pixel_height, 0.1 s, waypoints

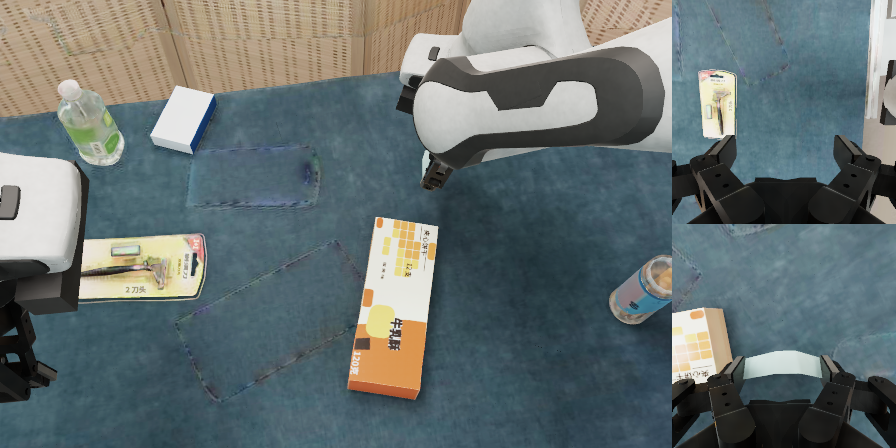R 137 709 456, -14 99 1, 31 3 95, 63. L -233 477 156, 1 100 1, 10 1 -100, 85. Camera 801, 0 89 45, 100 0 0

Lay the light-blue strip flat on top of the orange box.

R435188117508500512460 L048319324
